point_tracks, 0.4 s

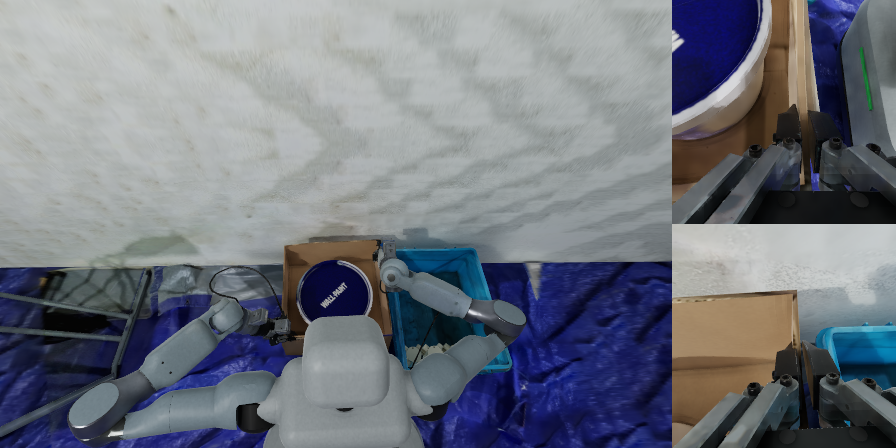R 185 108 1392, -3 -18 98, 100 -3 2, 7. L -134 402 1170, 65 44 62, 2 81 -59, 6. Camera 1650, -1 -56 -83
0: (385.0, 257.9, 1.274)
1: (377.0, 249.9, 1.392)
2: (383.3, 249.7, 1.392)
10: (271.5, 330.0, 1.096)
11: (297.7, 341.9, 1.163)
12: (298.0, 334.4, 1.178)

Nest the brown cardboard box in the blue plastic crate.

0: (401.0, 255.6, 1.271)
1: (392.6, 247.6, 1.389)
2: (397.4, 247.5, 1.389)
10: (289.6, 326.7, 1.093)
11: (315.1, 337.6, 1.161)
12: (315.2, 331.8, 1.173)
